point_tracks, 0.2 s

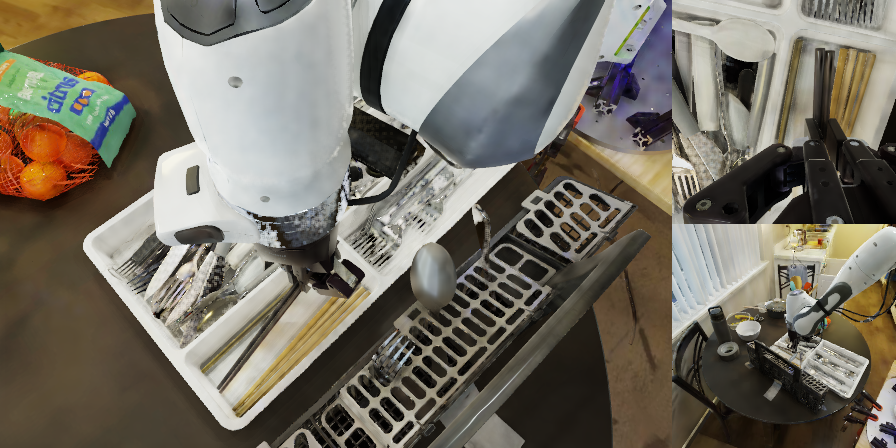R -34 55 481, 0 45 89, 82 51 -26, 10. Camera 536, 0 -46 -89
0: (293.3, 224.4, 0.374)
1: (291.5, 268.7, 0.485)
2: (314.9, 284.6, 0.477)

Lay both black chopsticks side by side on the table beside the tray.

0: (275.6, 167.6, 0.376)
1: (281.2, 227.1, 0.485)
2: (296.2, 237.7, 0.480)
